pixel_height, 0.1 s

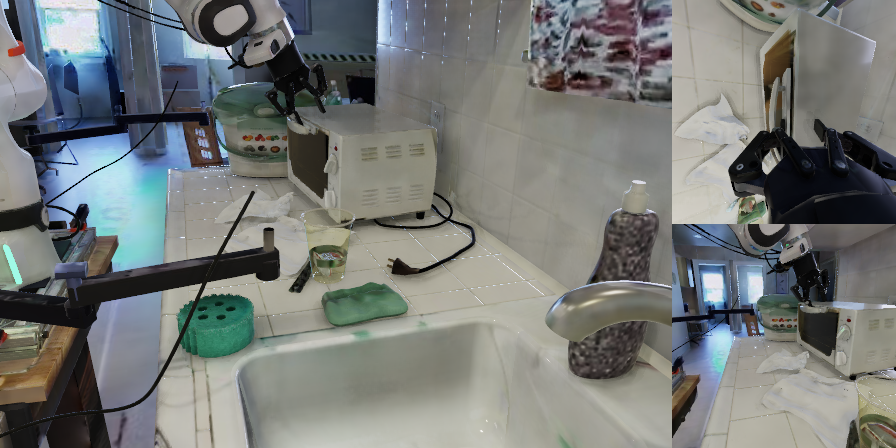R -57 222 1249, 40 89 23, 84 -45 31, 55. Camera 429, 0 36 93, 100 0 0

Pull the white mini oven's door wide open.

R285123194502499490501
